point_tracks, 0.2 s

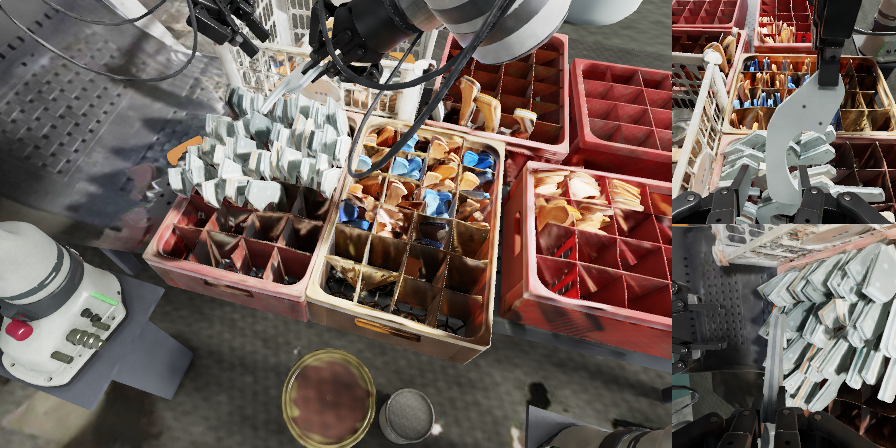R -32 -228 551, -67 19 72, 67 55 49, 12. L -129 -296 605, 66 56 50, -28 80 -53, 44. Camera 718, 0 -53 -85
0: (375.1, 23.1, 0.466)
1: (306.5, 61.4, 0.544)
2: (321.8, 77.8, 0.559)
10: (193.1, -24.6, 0.545)
11: (248.5, 52.2, 0.588)
12: (263.9, 31.0, 0.621)

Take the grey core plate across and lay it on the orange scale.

0: (375.0, 23.8, 0.465)
1: (309.0, 65.3, 0.545)
2: (318.7, 75.7, 0.555)
10: (197.4, -20.3, 0.549)
11: (252.4, 55.6, 0.591)
12: (267.7, 33.9, 0.625)
